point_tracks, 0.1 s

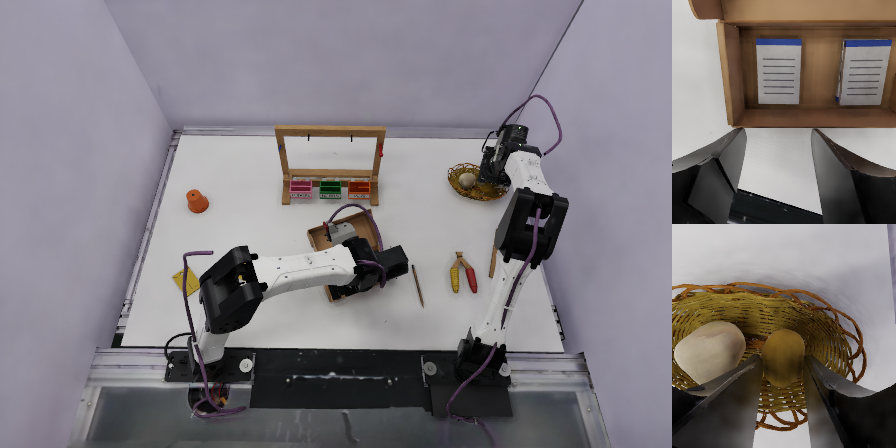R 457 -127 1131, 17 1 99, 96 23 -16, 31. L 25 146 937, -19 3 98, 93 -31 19, 56. Camera 974, 1 -50 -87
0: (498.9, 176.3, 1.012)
1: (479.8, 179.8, 1.135)
2: (497.3, 183.4, 1.127)
10: (358.1, 289.4, 0.819)
11: (360.1, 277.6, 0.944)
12: (331.7, 288.1, 0.930)

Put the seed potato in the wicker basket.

0: (497.9, 175.2, 1.016)
1: (479.4, 177.9, 1.138)
2: (493.2, 180.8, 1.133)
10: (358.1, 289.4, 0.819)
11: (360.4, 277.4, 0.944)
12: (331.5, 288.2, 0.929)
